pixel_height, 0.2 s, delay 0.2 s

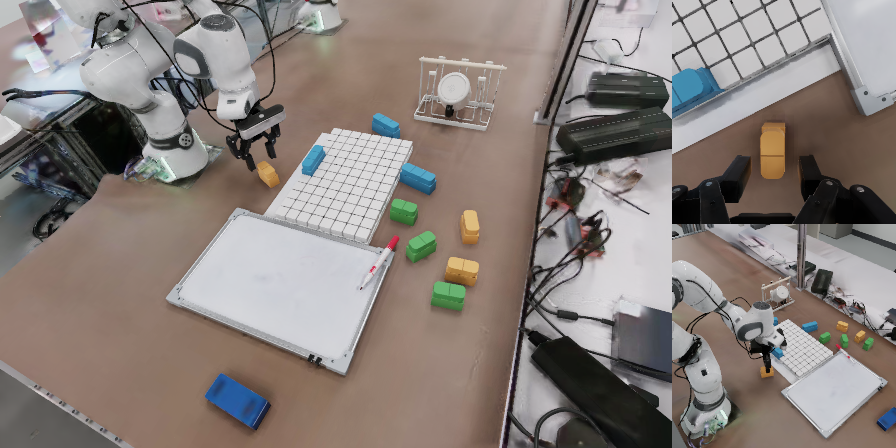R -273 646 799, -1 100 0, -77 -1 -64, 47. Camera 722, -8 76 65, 99 11 0

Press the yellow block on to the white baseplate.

R264164063500501500499
